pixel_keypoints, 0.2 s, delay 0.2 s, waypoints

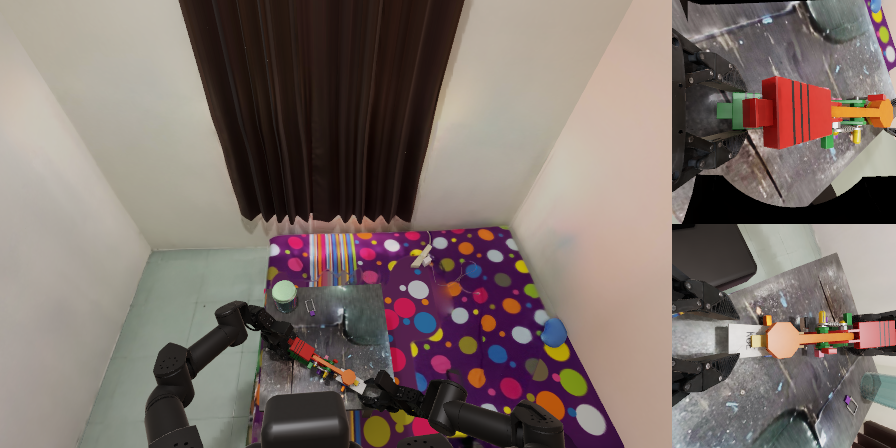R 102 582 1209, -61 22 76, 49 -65 58, 43. L -162 489 1314, 50 72 48, -45 69 -57, 55. Camera 1335, 2 -65 -76

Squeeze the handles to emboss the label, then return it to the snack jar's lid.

R553755500528750511531742490 L440663499453702499463676499
